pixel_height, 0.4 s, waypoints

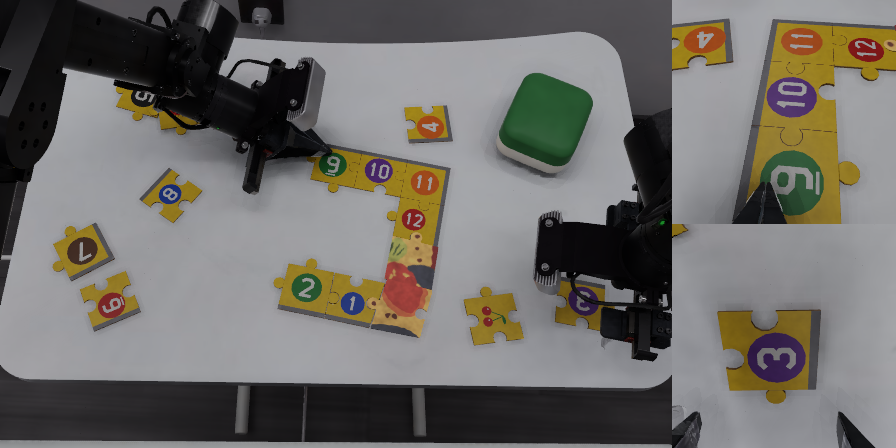R 299 669 233, 2 100 0, 21 0 98, 66. L -4 699 420, 84 53 -11, -14 2 -99, 0. Camera 711, 2 91 42, 100 -2 0

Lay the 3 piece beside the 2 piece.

R612295043500498501501 L317155000500498505500
